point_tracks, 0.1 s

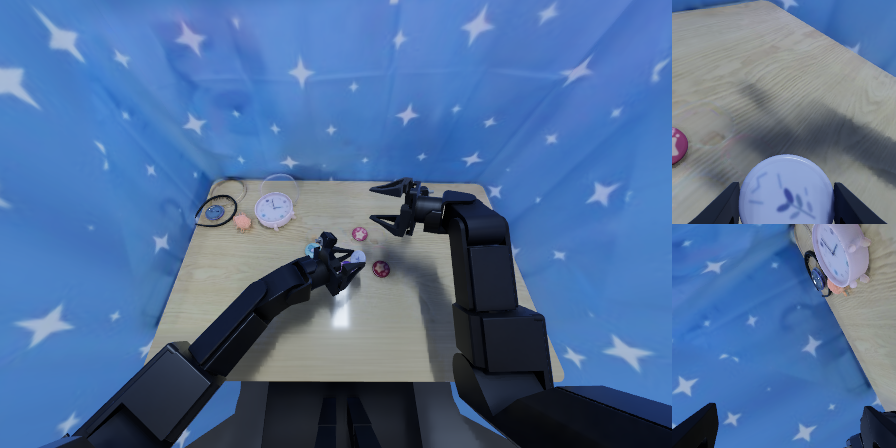R 89 -45 486, -90 -15 41, 8 86 50, 67. L 47 87 523, 84 -22 49, 52 53 -66, 44. Base. Camera 613, 1 -50 -87
0: (432.2, 210.7, 0.437)
1: (375.3, 185.9, 0.464)
2: (375.0, 220.6, 0.508)
10: (311.3, 275.9, 0.464)
11: (363.3, 268.2, 0.502)
12: (348.1, 251.4, 0.544)
base: (0.000, 0.000, 0.000)

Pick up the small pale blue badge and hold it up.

0: (432.3, 210.7, 0.437)
1: (375.4, 185.9, 0.464)
2: (375.0, 220.6, 0.508)
10: (308.4, 269.8, 0.474)
11: (356.1, 254.1, 0.514)
12: (351.7, 249.2, 0.528)
